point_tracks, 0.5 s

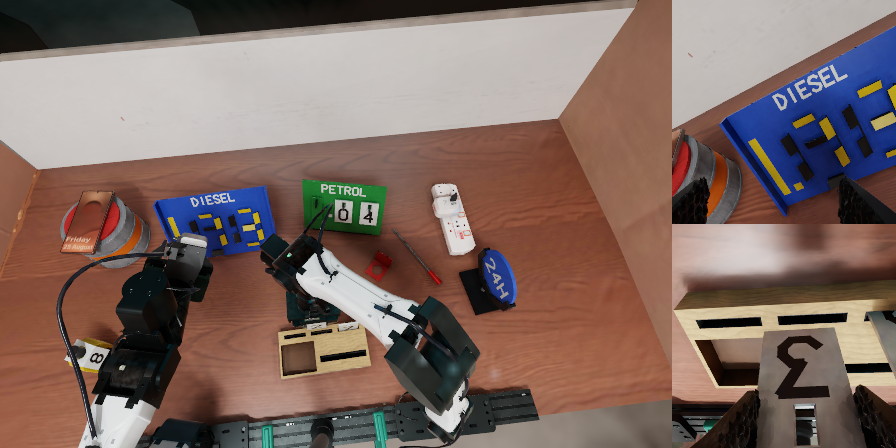R -43 206 759, 2 65 76, 99 -11 7, 44. L -290 49 674, -15 -64 75, 89 24 38, 58. Camera 878, -2 -45 -89
0: (311.8, 292.9, 0.668)
1: (300.6, 323.4, 0.757)
2: (330.5, 319.6, 0.761)
10: (169.0, 301.5, 0.583)
11: (203.2, 254.7, 0.689)
12: (159.4, 245.8, 0.659)

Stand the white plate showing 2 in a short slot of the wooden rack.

0: (313.0, 296.2, 0.680)
1: (306.7, 326.7, 0.768)
2: (331.2, 323.3, 0.770)
